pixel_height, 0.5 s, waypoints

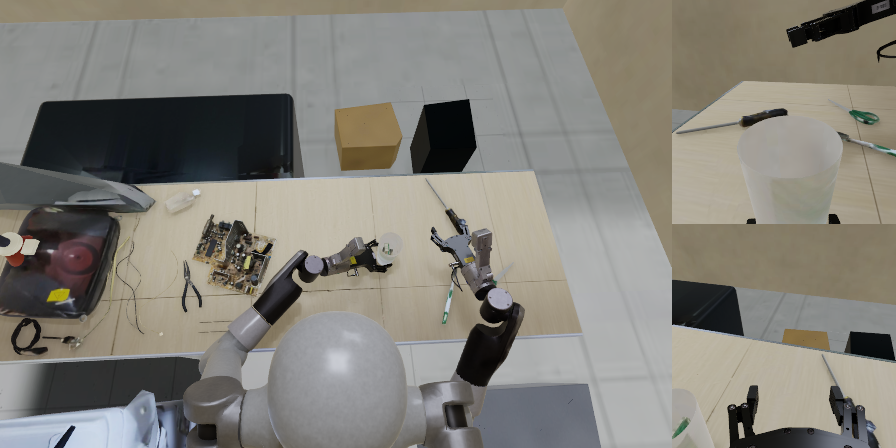R 326 969 398, -27 27 92, 96 1 28, 69. L 162 1125 369, 91 32 28, 30 0 -95, 69. Camera 1179, 1 92 39, 100 -1 0

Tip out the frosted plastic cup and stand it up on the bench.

L385255054500500500452
